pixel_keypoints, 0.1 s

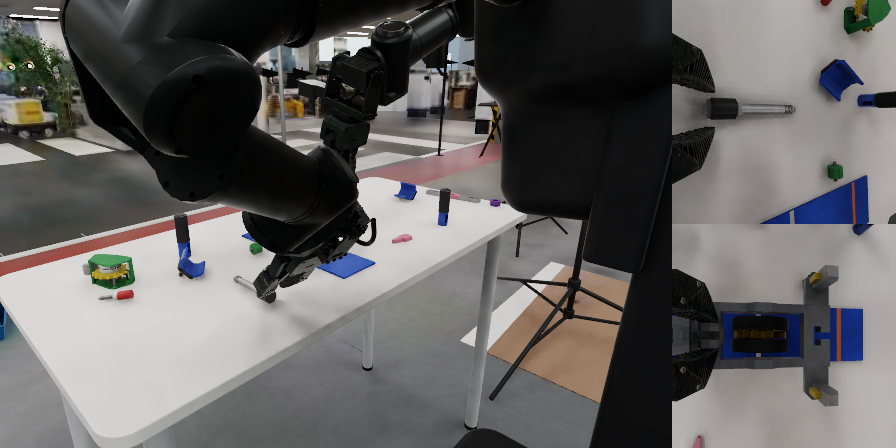R -10 -59 926, -20 84 50, 68 -25 69, 25. L -107 113 781, -44 55 71, 74 -23 64, 35. Camera 403, 0 -94 -34

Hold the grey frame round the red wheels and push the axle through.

R507377500492459510499456491 L462547507449591508422607504
